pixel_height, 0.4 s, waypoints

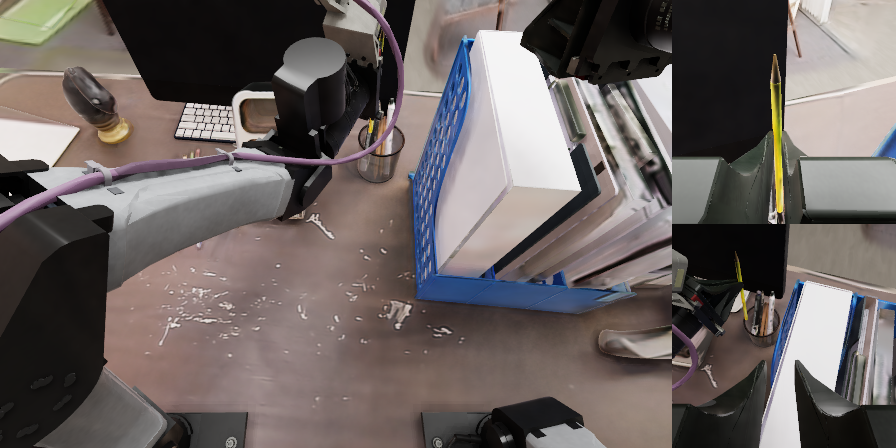R 172 152 262, -17 34 93, 98 0 18, 20. L 59 311 427, 43 -4 90, 90 -6 -43, 5. Camera 557, 0 88 48, 100 0 0

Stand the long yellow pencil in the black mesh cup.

R549028405500500500501 L380072234501498499495
